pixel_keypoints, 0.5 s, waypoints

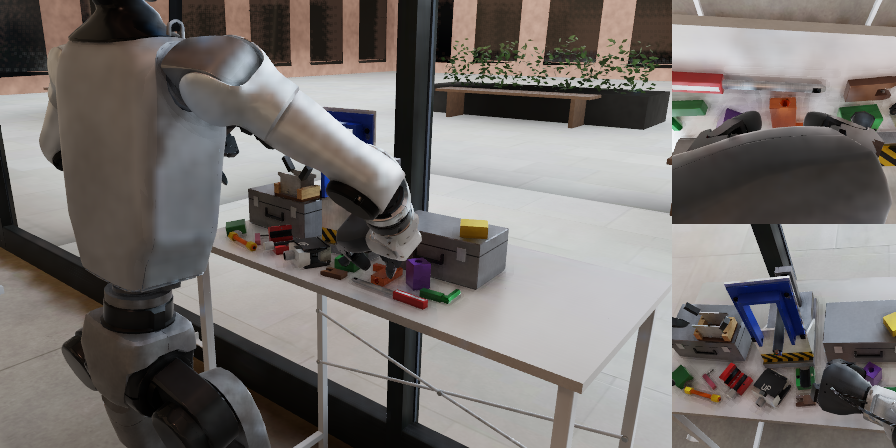R 69 70 947, 30 71 64, -78 -20 59, 37, tips -26 63 129, -27 109 126, -56 47 56. L -163 -117 1087, 64 77 2, 71 -60 37, 96, tips 18 22 124, 18 136 129, 44 34 51. Camera 381, 0 -95 -30

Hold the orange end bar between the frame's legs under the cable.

R525501513560586510528572513t500501500i500499500
